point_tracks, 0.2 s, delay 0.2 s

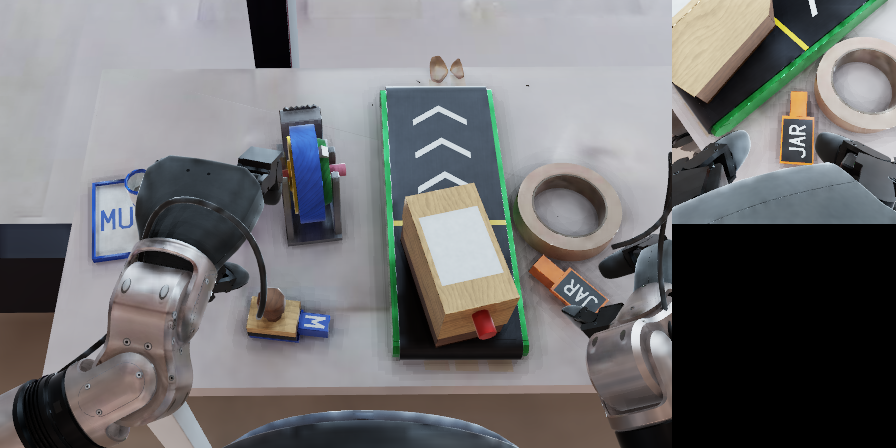R 242 64 707, -46 13 88, 65 -62 43, 52, tips -13 45 129, -16 108 126, -47 34 57. L -67 8 624, 39 29 88, 36 -92 14, 54, tips 29 45 121, 32 110 127, 51 33 44. Camera 694, 0 -51 -86
0: (706.5, 284.8, 0.601)
1: (572.9, 317.8, 0.692)
2: (611.8, 266.9, 0.723)
3: (-0.013, 0.045, 0.129)
4: (-0.016, 0.108, 0.126)
5: (-0.047, 0.034, 0.057)
10: (171.2, 186.5, 0.519)
11: (272.1, 193.2, 0.629)
12: (238.1, 275.9, 0.619)
13: (0.029, 0.045, 0.121)
14: (0.032, 0.110, 0.127)
15: (0.051, 0.033, 0.044)

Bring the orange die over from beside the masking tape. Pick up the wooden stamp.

0: (704.9, 291.4, 0.612)
1: (577.2, 313.1, 0.709)
2: (618.8, 266.7, 0.734)
3: (-0.014, 0.045, 0.129)
10: (273.5, 196.1, 0.569)
11: (286.1, 238.9, 0.689)
12: (260.3, 305.7, 0.652)
13: (0.030, 0.045, 0.121)
